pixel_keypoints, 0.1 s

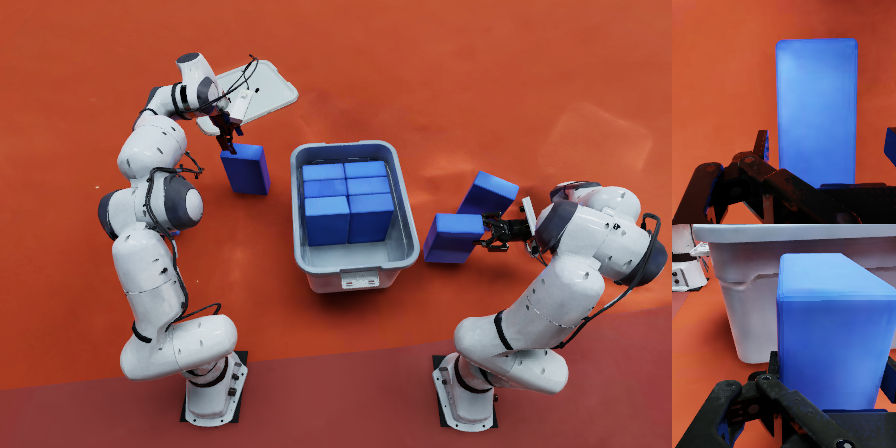R 452 29 1182, -98 6 18, 5 -85 52, 71. L -351 -284 1276, 18 53 83, -11 85 -52, 88. Camera 1210, 3 -52 -86

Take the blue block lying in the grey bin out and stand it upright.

R672515519636527525634508507 L392355523402408522409375521
